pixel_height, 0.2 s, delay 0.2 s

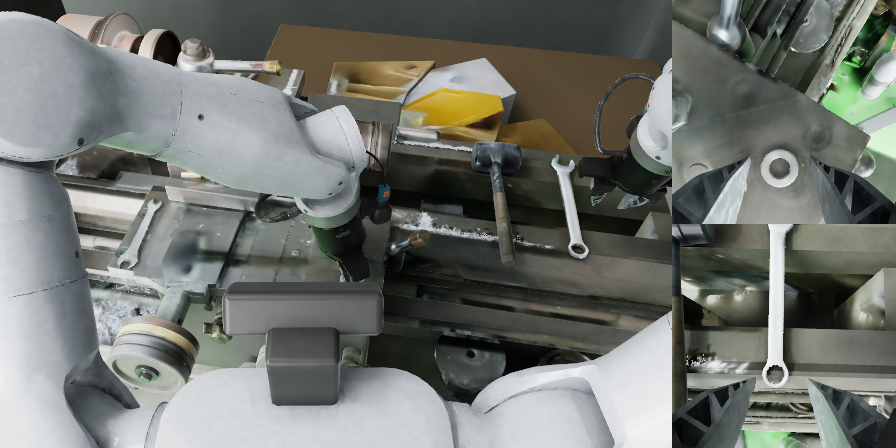R 410 585 574, 6 95 30, 99 -1 -16, 35. L 27 663 495, 18 98 6, 35 -1 -94, 39. Camera 676, 1 74 67, 100 -2 0

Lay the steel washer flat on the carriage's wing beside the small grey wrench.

R609203091500500500501 L346276010501500501461
